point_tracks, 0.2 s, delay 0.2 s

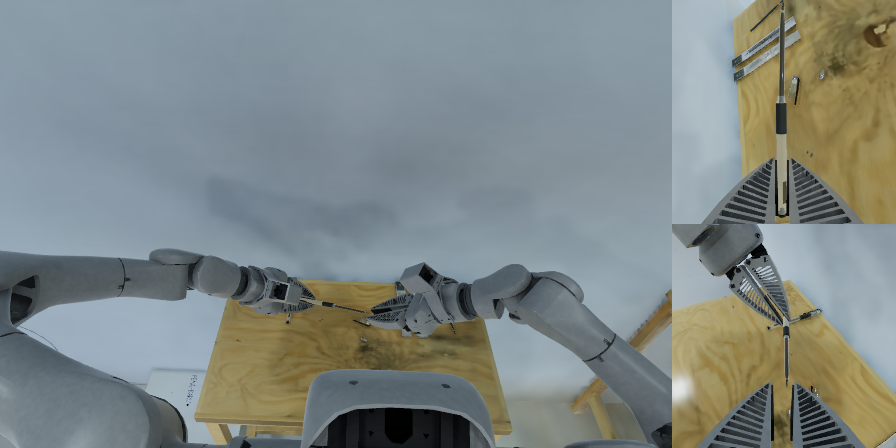R 88 205 946, -65 27 72, 47 -60 65, 18. L -67 190 1039, 54 30 79, -20 95 -22, 9. Camera 946, 2 -72 -69
0: (417.1, 308.5, 0.860)
1: (371.7, 321.5, 0.934)
2: (378.5, 309.1, 0.958)
10: (277.2, 292.8, 0.945)
11: (307.6, 306.9, 1.036)
12: (310.2, 295.0, 1.042)

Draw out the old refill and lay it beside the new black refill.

0: (404.5, 304.4, 0.876)
1: (360.9, 316.9, 0.950)
2: (368.0, 304.6, 0.974)
10: (277.2, 292.8, 0.944)
11: (307.8, 306.2, 1.036)
12: (310.1, 295.7, 1.042)
